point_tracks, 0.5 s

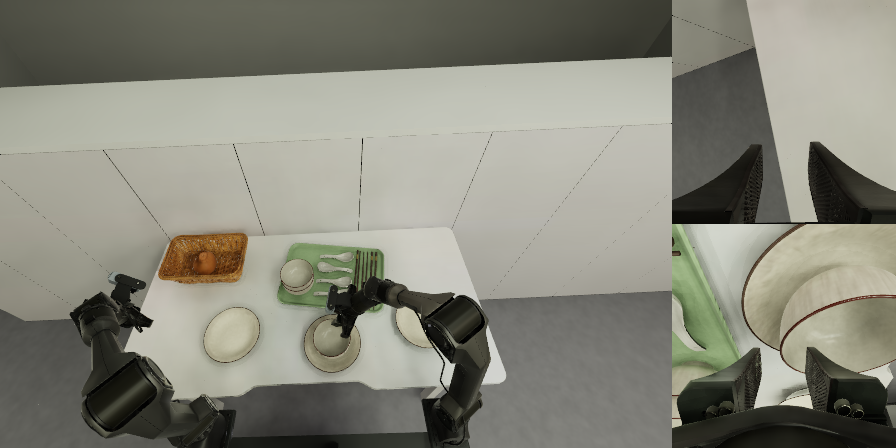R 1 292 932, -48 55 68, -16 72 -68, 34. L -580 250 830, -33 30 90, 90 40 19, 26. Camera 987, -3 -65 -76
0: (356.7, 303.6, 0.850)
1: (337.6, 309.7, 0.951)
2: (334.9, 325.9, 0.914)
10: (112.5, 312.6, 0.723)
11: (135.7, 316.9, 0.835)
12: (118.7, 311.2, 0.826)

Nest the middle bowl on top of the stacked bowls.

0: (356.9, 306.8, 0.867)
1: (338.1, 312.0, 0.968)
2: (335.4, 328.1, 0.931)
10: (112.4, 312.6, 0.723)
11: (135.7, 316.9, 0.835)
12: (118.7, 311.2, 0.826)
